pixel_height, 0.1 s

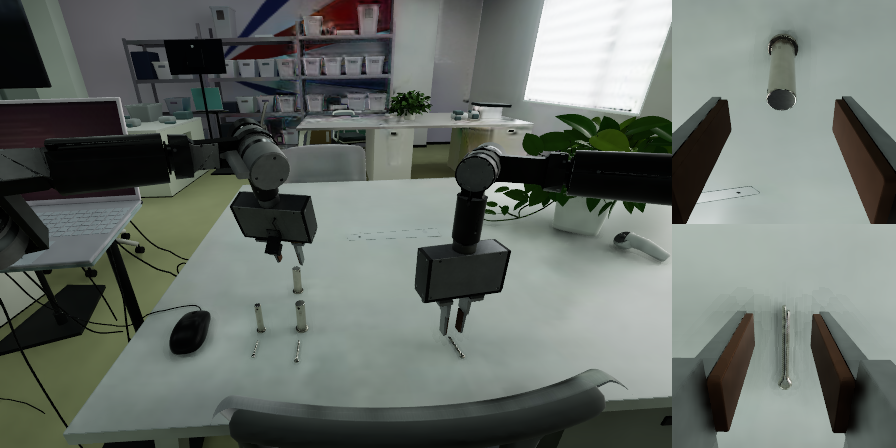R 206 424 462, 1 100 0, 98 -1 18, 24. L -107 350 597, 10 93 36, -97 1 25, 44. Base. Camera 458, -1 42 91, 100 2 0

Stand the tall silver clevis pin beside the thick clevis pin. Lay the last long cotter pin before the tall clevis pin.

R452327031500500501494 L291259103500500500501 B500500500
